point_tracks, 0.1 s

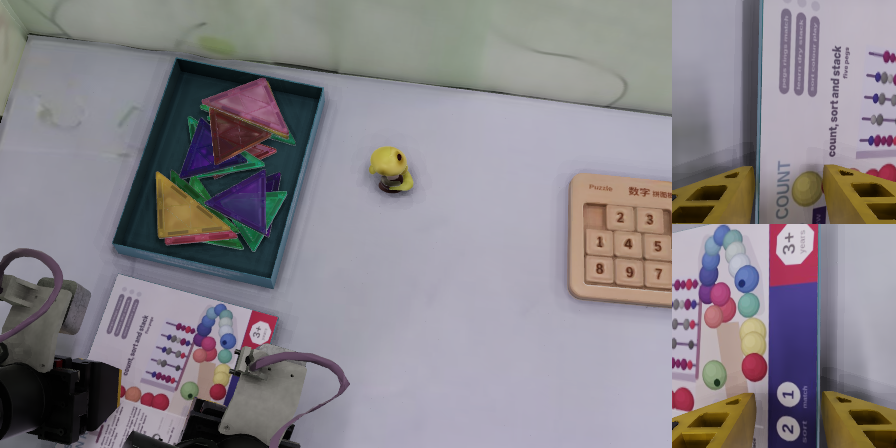R -94 180 776, -16 -20 97, 93 31 22, 33. L -230 144 786, 36 -1 93, 93 8 -35, 35. Camera 817, 0 -35 -94
0: (240.0, 485.3, 0.660)
1: (205.4, 412.1, 0.770)
2: (260.8, 427.0, 0.782)
10: (-5.5, 405.4, 0.674)
11: (113.9, 382.6, 0.776)
12: (65.1, 373.8, 0.796)

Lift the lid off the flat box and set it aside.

0: (243.3, 484.8, 0.664)
1: (204.5, 408.4, 0.771)
2: (259.5, 423.7, 0.785)
10: (0.4, 410.9, 0.682)
11: (123.5, 390.0, 0.779)
12: (78.0, 381.5, 0.802)
